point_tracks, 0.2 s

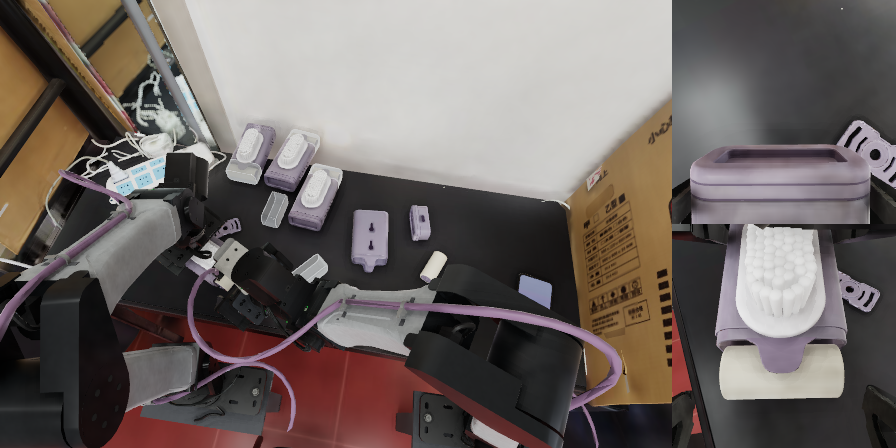R -174 100 660, -66 -9 75, 54 -75 38, 87. L -286 35 701, -36 22 91, 55 -74 39, 72. Camera 717, 0 -46 -89
0: (275.3, 294.7, 0.570)
1: (220.6, 303.7, 0.639)
2: (258.7, 255.8, 0.680)
10: (186.3, 229.6, 0.591)
11: (203.9, 224.5, 0.718)
12: (170.3, 260.7, 0.683)

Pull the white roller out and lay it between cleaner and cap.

0: (268.4, 291.2, 0.582)
1: (217.0, 299.1, 0.653)
2: (253.2, 254.9, 0.692)
10: (186.3, 229.7, 0.591)
11: (196.8, 232.3, 0.711)
12: (178.1, 252.5, 0.691)
